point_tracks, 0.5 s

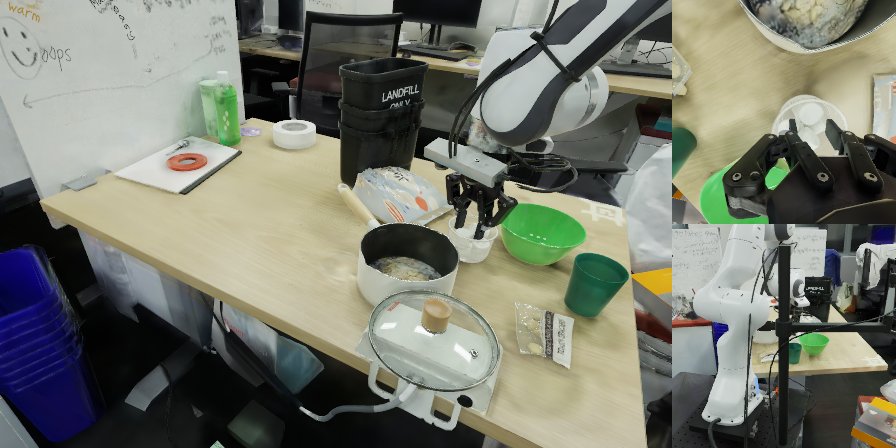R 253 9 752, -4 84 54, -58 -46 67, 42. Camera 465, 4 -84 -54
0: (484.7, 171.2, 0.687)
1: (483.0, 236.7, 0.731)
2: (456.4, 221.4, 0.773)

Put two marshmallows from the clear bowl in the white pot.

0: (480.2, 177.7, 0.682)
1: (474.5, 240.6, 0.733)
2: (456.3, 229.7, 0.762)
